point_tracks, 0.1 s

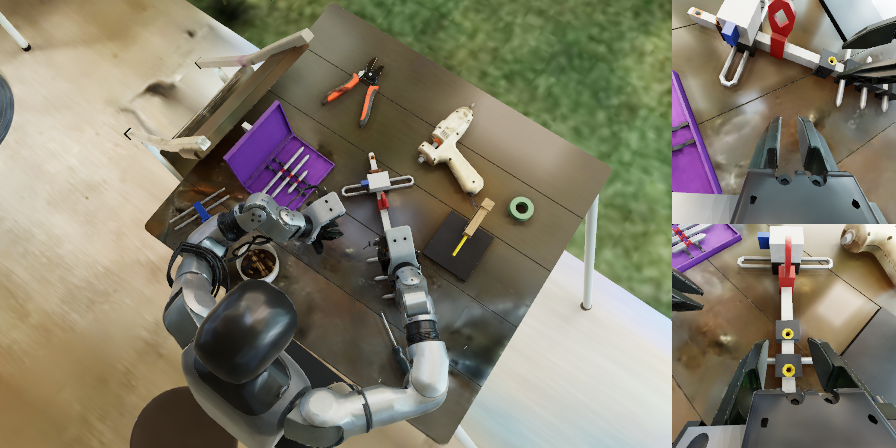R 122 49 1239, -13 -45 89, 98 -17 6, 43. L 3 13 1245, 64 7 77, 42 80 -42, 18. Camera 1237, -1 -29 -96
0: (406.1, 276.5, 1.132)
1: (378.5, 249.3, 1.237)
2: (407.6, 244.3, 1.240)
10: (298.7, 226.4, 1.153)
11: (340.9, 237.2, 1.237)
12: (333.5, 223.0, 1.253)

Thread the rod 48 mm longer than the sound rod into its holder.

0: (406.7, 275.6, 1.131)
1: (378.6, 248.1, 1.234)
2: (408.1, 242.9, 1.238)
10: (285.6, 221.3, 1.157)
11: (326.7, 226.9, 1.247)
12: (317.9, 213.6, 1.260)
